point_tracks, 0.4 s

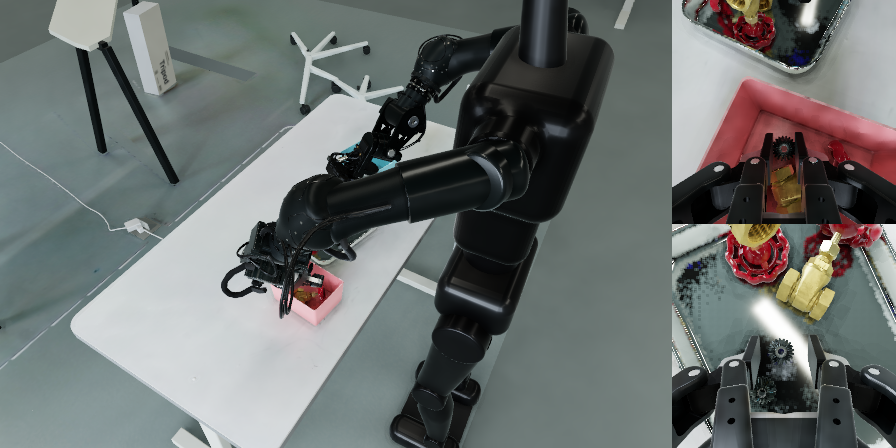R 0 12 1321, -40 74 54, -33 -66 67, 40. L -77 130 1170, 18 22 96, 95 20 -23, 21. Camera 956, -2 -71 -70
0: (355.0, 193.1, 1.256)
1: (339.7, 236.2, 1.301)
2: (332.2, 220.9, 1.341)
10: (289.1, 272.9, 1.056)
11: (311.3, 281.6, 1.166)
12: (295.0, 277.7, 1.175)

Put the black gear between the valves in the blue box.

0: (355.2, 194.2, 1.258)
1: (337.6, 232.1, 1.316)
2: (335.1, 227.0, 1.329)
10: (288.9, 273.7, 1.059)
11: (314.0, 283.0, 1.168)
12: (291.7, 277.8, 1.180)
